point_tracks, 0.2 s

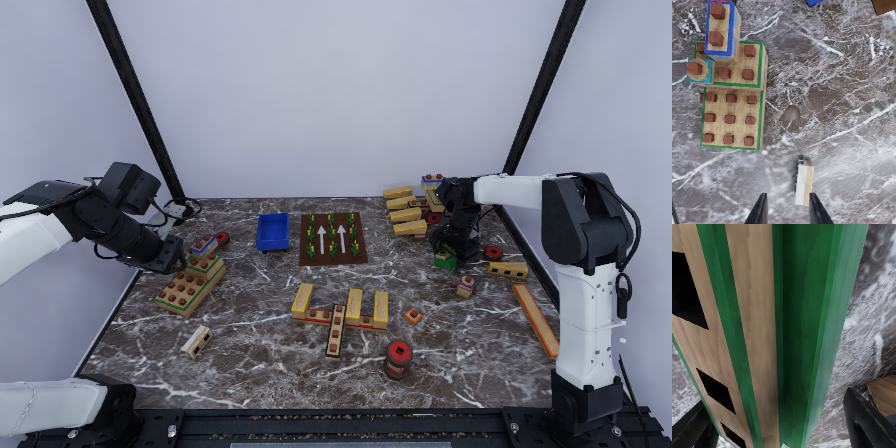R 306 100 839, 0 74 67, 58 55 -60, 68. L -322 82 619, 12 44 89, 97 16 -21, 24. Camera 660, -1 -76 -65
0: (459.7, 228.4, 0.759)
1: (435.3, 251.0, 0.866)
2: (461.0, 270.7, 0.813)
10: (134.9, 241.4, 0.512)
11: (186.1, 266.4, 0.615)
12: (167.3, 262.3, 0.624)

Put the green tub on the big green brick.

0: (458.2, 232.7, 0.769)
1: (435.0, 255.6, 0.874)
2: (460.9, 274.9, 0.819)
10: (134.9, 241.4, 0.512)
11: (186.2, 266.4, 0.615)
12: (167.2, 262.2, 0.624)
